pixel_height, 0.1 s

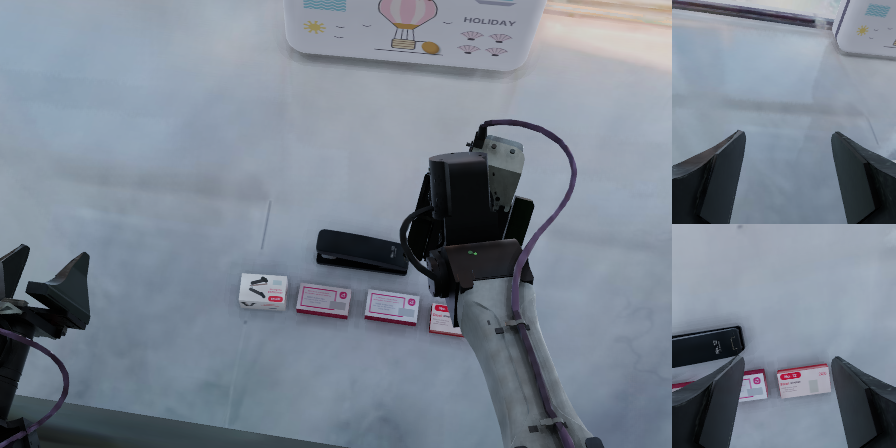R 150 923 389, 18 78 60, 95 1 -30, 71. L -320 864 349, 17 -2 99, 98 -14 -17, 70. Camera 1033, 0 91 41, 100 0 0

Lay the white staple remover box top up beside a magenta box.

R460245110499499500501 L049258169500500500501
